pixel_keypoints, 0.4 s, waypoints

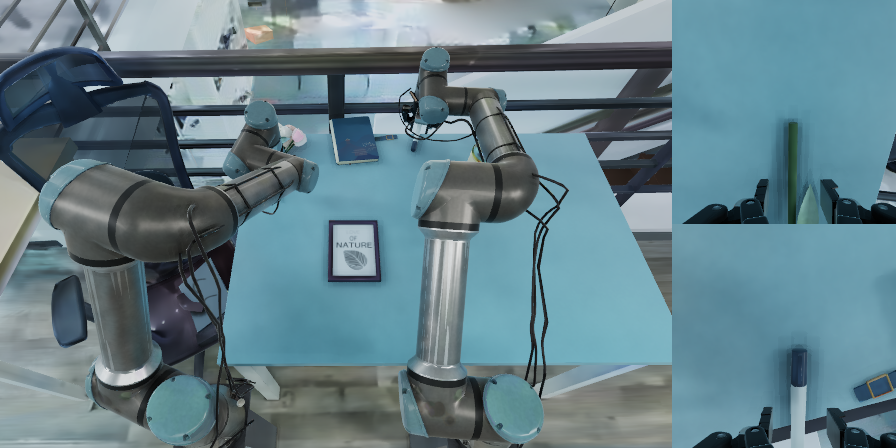R 285 -326 1321, 6 37 93, -96 -24 15, 47. L -186 -149 1207, -2 36 93, -99 12 -7, 46. Camera 1012, 0 -54 -84

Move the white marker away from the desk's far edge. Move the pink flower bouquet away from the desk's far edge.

R584340547587374544572369543 L438413550433442546451439546
